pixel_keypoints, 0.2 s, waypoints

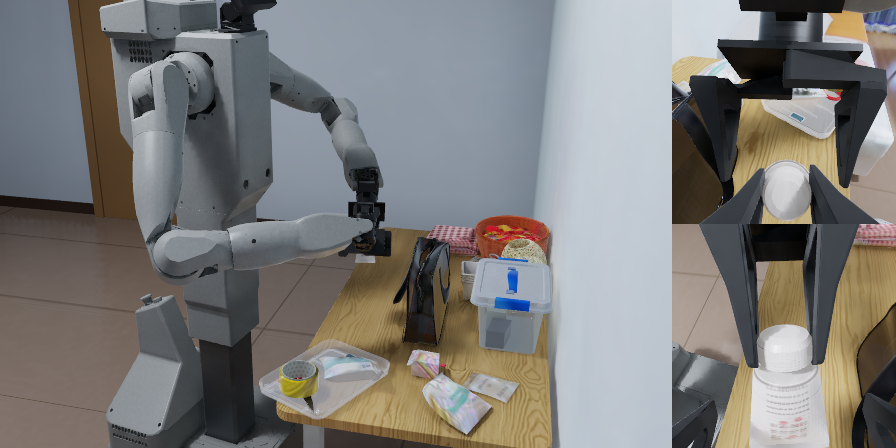R 79 65 1867, 8 25 97, 100 2 -8, 89. L 80 23 1885, -6 66 -75, -100 -3 5, 27. Base. Head 0 57. Camera 907, 0 -94 -34

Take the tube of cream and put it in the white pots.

R528517491507532492551533492 L531469500526511500533512500 B500500500
